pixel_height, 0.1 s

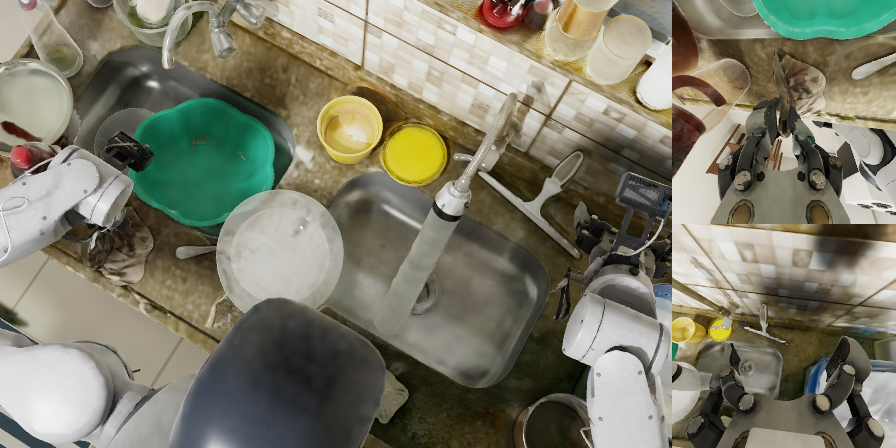R 392 1087 316, 31 59 75, 93 -1 -37, 121. L -376 1321 386, -16 98 9, 84 19 -50, 9. Camera 1416, 0 96 28, 100 0 0

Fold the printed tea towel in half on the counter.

L114224091503503505491
